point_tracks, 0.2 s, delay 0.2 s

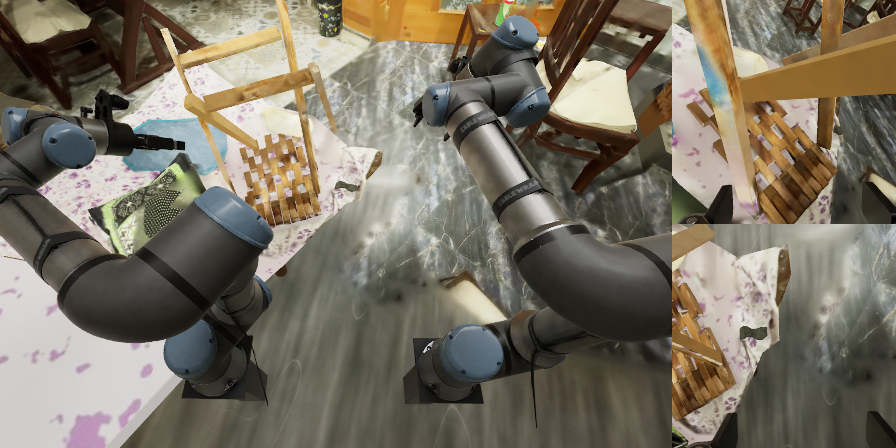R 247 -243 924, -29 35 89, 91 38 15, 88. L -413 -201 899, 58 -8 81, 81 16 -56, 88. Camera 1008, -1 -53 -85
0: (457.0, 101.4, 0.817)
1: (411.7, 123.1, 0.916)
2: (447.3, 140.2, 0.932)
10: (125.2, 140.1, 0.802)
11: (187.1, 146.3, 0.869)
12: (163.7, 144.9, 0.929)

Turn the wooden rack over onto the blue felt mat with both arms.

0: (448.1, 97.8, 0.848)
1: (403.5, 118.8, 0.941)
2: (437.0, 138.0, 0.959)
10: (124.4, 139.5, 0.825)
11: (185.2, 145.1, 0.882)
12: (166.0, 142.9, 0.950)
